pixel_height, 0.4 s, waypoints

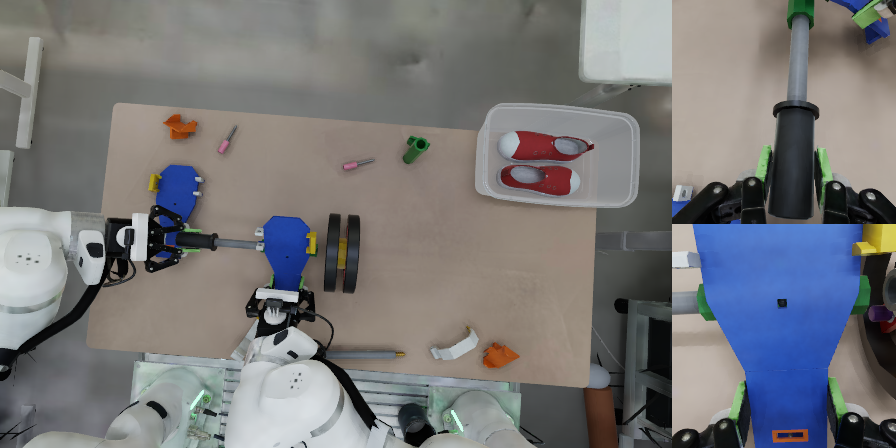R -107 756 -89, 5 77 64, 100 0 -7, 59. L -311 740 1, 72 69 -6, -7 -1 -100, 33. Camera 819, 0 100 5, 100 0 0

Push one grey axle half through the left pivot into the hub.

R288281063500500500460 L199241080500500500467
